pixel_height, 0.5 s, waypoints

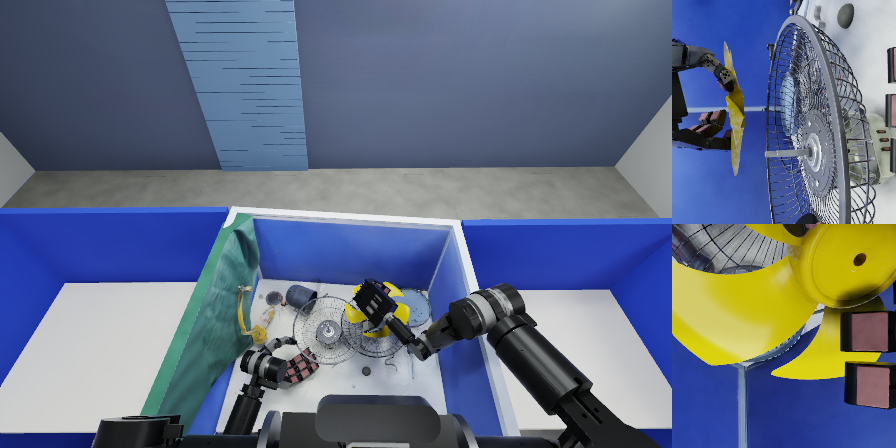R 164 1231 625, -46 88 15, 22 -5 97, 46, tips -35 90 156, -6 161 185, -36 155 138, -34 173 111. L -152 1311 499, 1 38 93, -75 -61 25, 77, tips -28 -96 158, -8 -177 185, -15 -199 160, -16 -216 129. Camera 1421, 0 75 66, 100 1 0

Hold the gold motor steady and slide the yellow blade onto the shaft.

R378309190500500500499t501500500i501501501m500500500r500500500 L301346112500500500499t500500500i500500500m500500500r500500500
